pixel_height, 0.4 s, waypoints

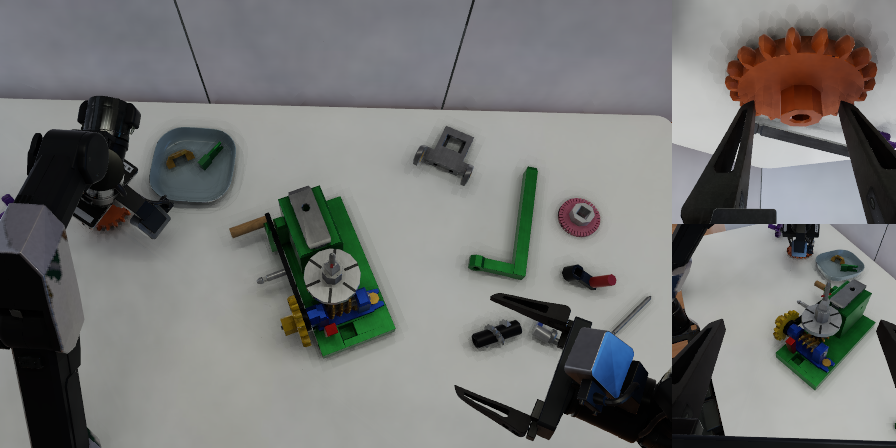R 146 591 112, -87 23 44, 45 1 89, 96. L -363 863 394, -35 91 21, -51 1 -86, 54. Camera 894, 0 93 38, 100 0 0

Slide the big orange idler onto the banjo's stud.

R488348303500501499501 L101199030499502500446
